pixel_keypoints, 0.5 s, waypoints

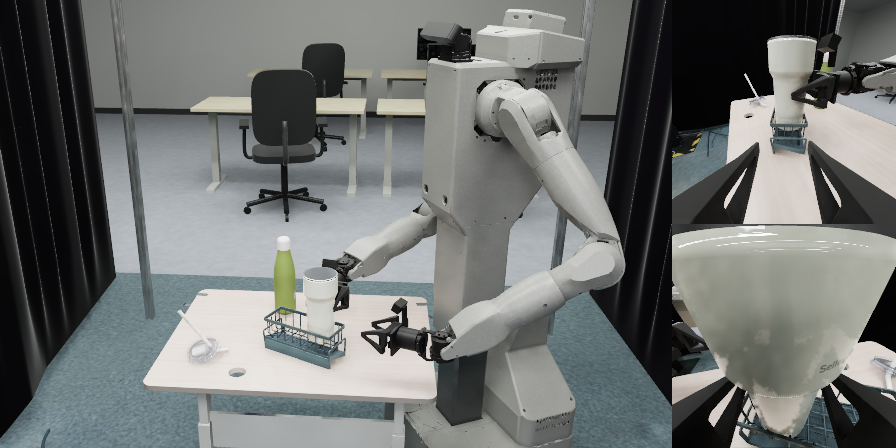R -42 230 1839, -32 41 -86, -95 -11 30, 80. L 93 287 1752, -86 -13 49, 51 -28 81, 58. Camera 1012, 0 -94 -34

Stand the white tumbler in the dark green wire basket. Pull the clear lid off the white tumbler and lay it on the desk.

R499598503495631506476626499 L574672500542648502526668498
